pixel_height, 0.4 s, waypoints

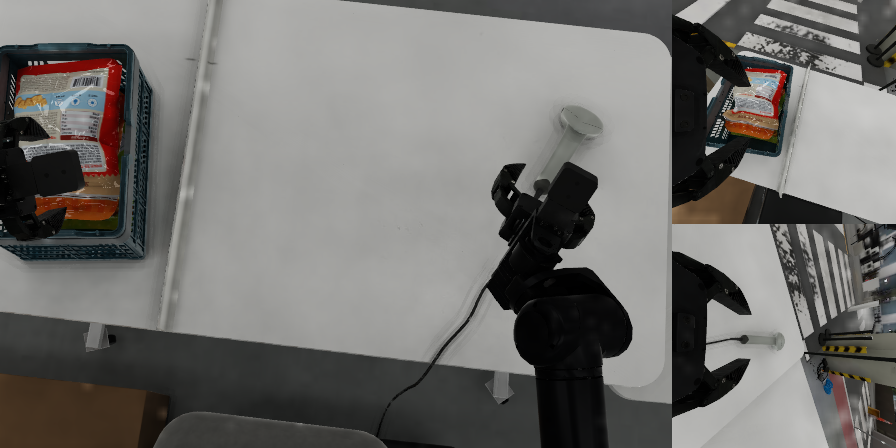R 311 1163 360, 33 68 65, 87 5 -49, 86. L -380 1074 346, 13 91 40, 19 38 -91, 94. Camera 1293, 0 97 25, 100 0 0

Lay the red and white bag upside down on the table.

R556166116489505500494 L041167200486515521500
